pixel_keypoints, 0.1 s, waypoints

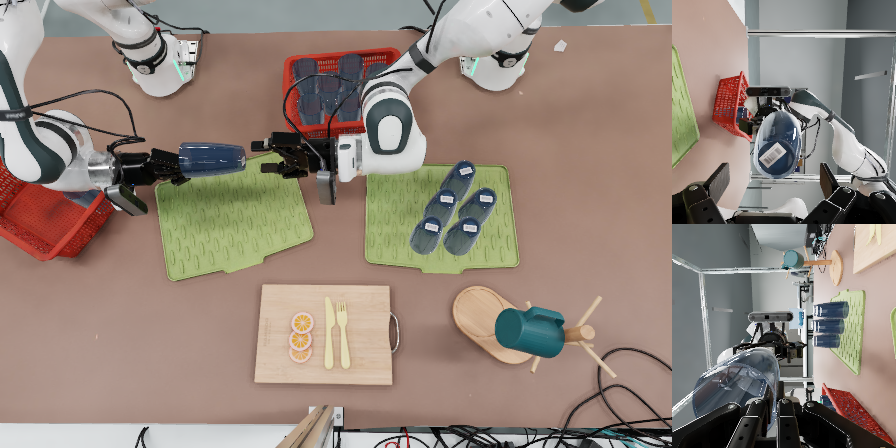R -303 -127 890, 100 -3 -5, 6 35 93, 8. L -172 -141 855, -100 2 3, -4 -35 -93, 90. Camera 1040, -3 -35 -93

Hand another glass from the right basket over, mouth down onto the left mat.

R312418501363411504366418496 L456401502
